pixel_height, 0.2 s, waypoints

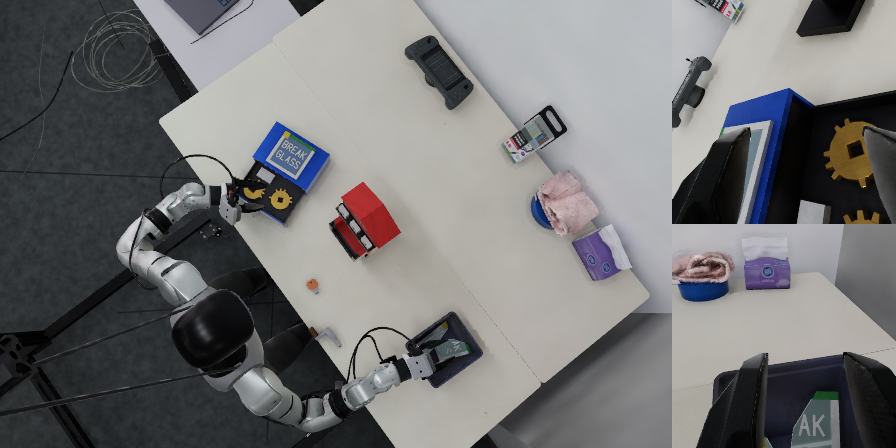R 258 1334 -96, 92 13 38, 38 0 -92, 34. L -185 1390 276, 94 33 3, -22 67 -71, 55. Camera 1504, 0 99 15, 100 0 0

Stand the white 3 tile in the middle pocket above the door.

R447350170500500500501 L261192112513512513501
